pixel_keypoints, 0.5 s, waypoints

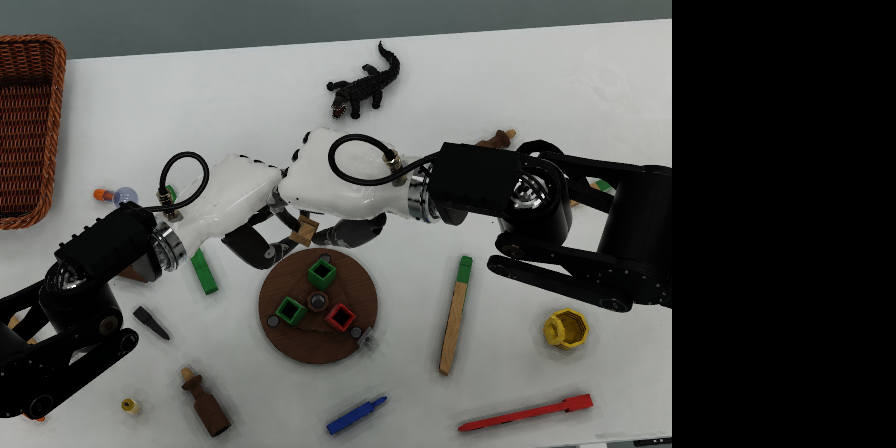R -32 8 748, -43 70 57, -87 -48 -7, 12, tips -66 120 166, -74 159 184, -68 118 134, -87 121 123, -107 124 112. L -37 3 821, 75 37 56, 39 -92 8, 17, tips 29 116 189, 31 171 199, 38 127 148, 59 132 142, 80 135 135. Camera 931, 0 -38 -93

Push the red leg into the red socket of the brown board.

R521374500477521500459506501t500500500i500500500 L374440502470493501463517503t500501500i500498500
